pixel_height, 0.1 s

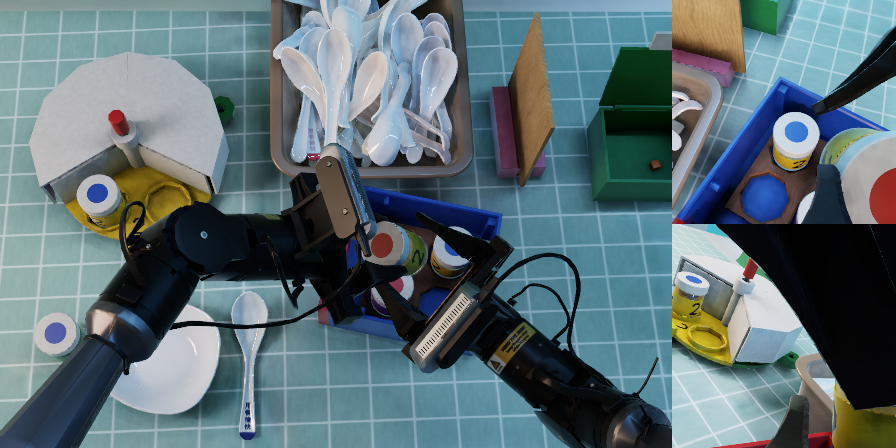R 66 848 268, -71 10 70, 60 -43 67, 70. L 45 822 267, 77 61 20, 30 -5 -95, 46. Camera 1034, 0 94 33, 100 0 0

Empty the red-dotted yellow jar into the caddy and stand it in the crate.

R402254182499500499501 L383246212500500500455
